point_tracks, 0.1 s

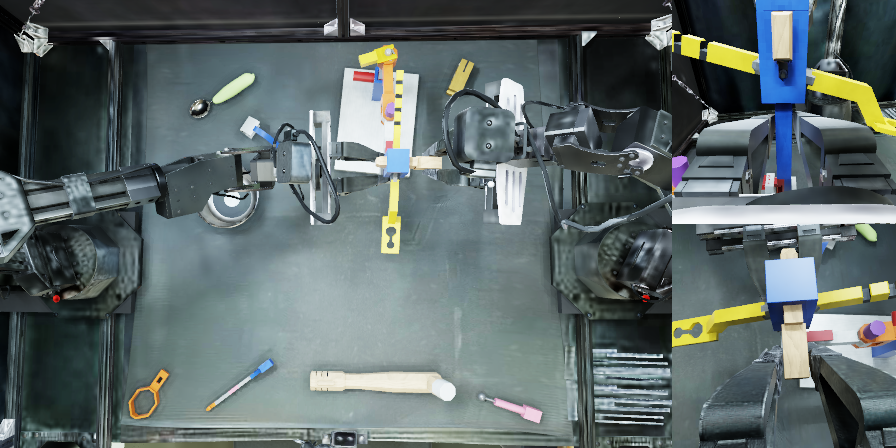R 117 -74 561, -70 -1 72, 3 -100 2, 13. L 72 -75 623, 100 1 -4, -1 100 0, 12. Camera 855, -2 -8 -100
0: (530.5, 153.1, 0.475)
1: (431.6, 177.1, 0.561)
2: (432.4, 149.8, 0.561)
10: (301.0, 168.7, 0.628)
11: (389.4, 180.4, 0.623)
12: (389.5, 157.0, 0.623)

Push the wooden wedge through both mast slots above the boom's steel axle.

0: (526.0, 155.1, 0.470)
1: (425.9, 174.4, 0.554)
2: (426.2, 157.9, 0.554)
10: (302.6, 172.2, 0.628)
11: (390.9, 181.5, 0.624)
12: (391.3, 166.6, 0.623)
